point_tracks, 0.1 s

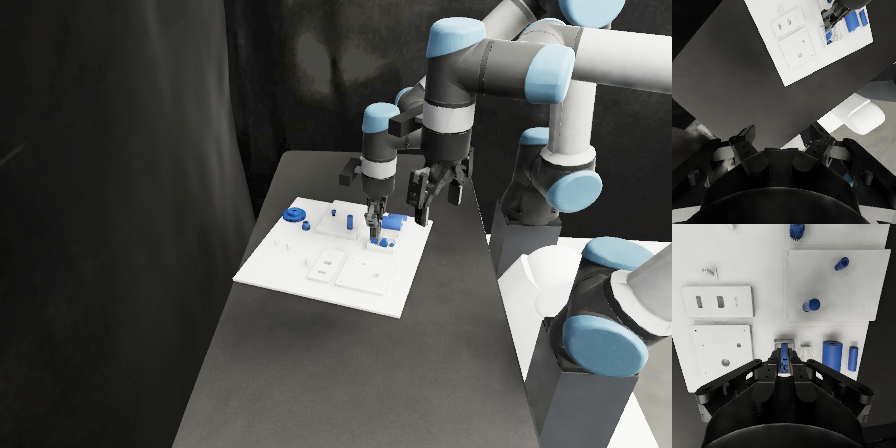R 95 12 1287, 0 84 55, 32 -52 79, 11. L 171 -22 902, 2 84 55, 70 -40 59, 85. Camera 771, 0 -84 -55
0: (377.7, 184.8, 1.222)
1: (373.9, 232.2, 1.275)
2: (377.3, 225.5, 1.300)
10: (444.8, 144.9, 0.836)
11: (456.1, 198.9, 0.933)
12: (419.0, 223.1, 0.871)

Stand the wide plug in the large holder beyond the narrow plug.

0: (377.7, 188.4, 1.227)
1: (374.6, 234.3, 1.284)
2: (376.8, 229.8, 1.300)
